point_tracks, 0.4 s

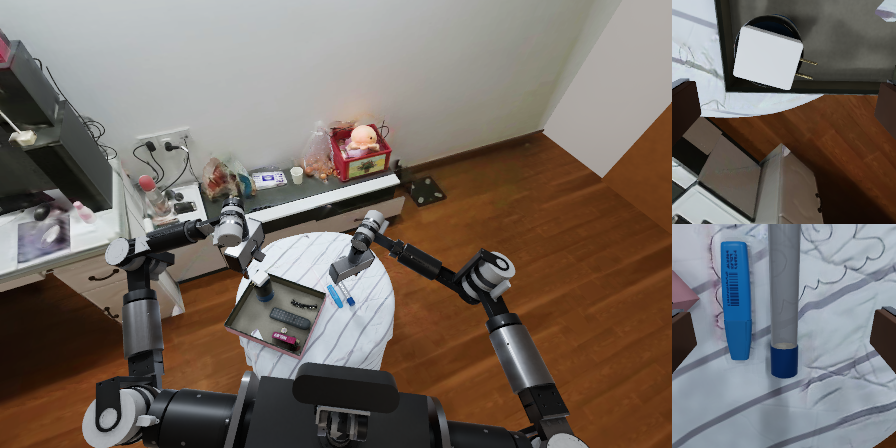R 37 196 1180, -11 49 86, 87 -37 32, 73. L -273 139 1067, -3 62 78, -34 73 -59, 74. Camera 1165, 3 -62 -78
0: (351.3, 265.6, 1.077)
1: (335.0, 283.6, 1.165)
2: (357.1, 272.8, 1.196)
10: (245.9, 245.5, 0.973)
11: (245.5, 278.1, 1.039)
12: (259.7, 255.1, 1.094)

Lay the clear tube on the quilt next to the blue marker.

done
